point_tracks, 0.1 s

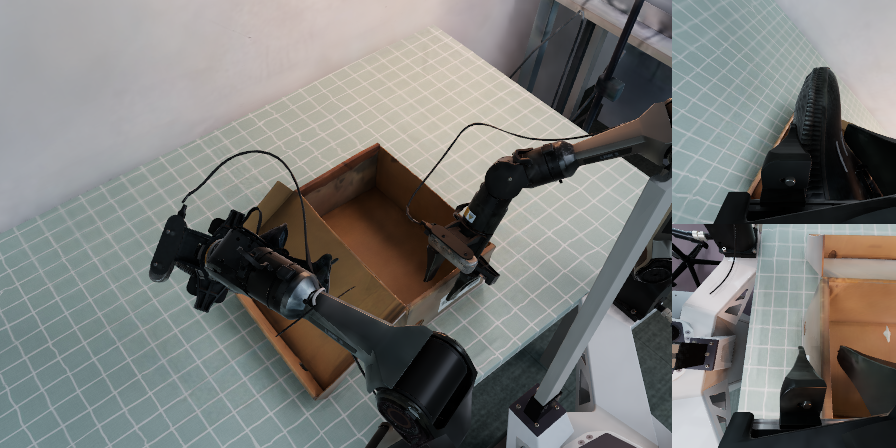R 179 104 1102, -38 80 47, -66 -59 46, 44. L -184 55 958, -32 7 95, 33 -93 18, 61. Camera 1042, 0 -61 -79
0: (474.8, 228.9, 1.046)
1: (455.0, 296.7, 1.087)
2: (427.3, 273.1, 1.117)
10: (224.5, 259.6, 0.844)
11: (222.0, 235.5, 0.965)
12: (202.3, 286.6, 0.951)

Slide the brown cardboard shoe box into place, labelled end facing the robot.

0: (476.0, 229.5, 1.047)
1: (456.4, 297.6, 1.087)
2: (428.4, 273.8, 1.117)
10: (224.6, 259.4, 0.845)
11: (217.2, 247.9, 0.962)
12: (207.3, 273.7, 0.954)
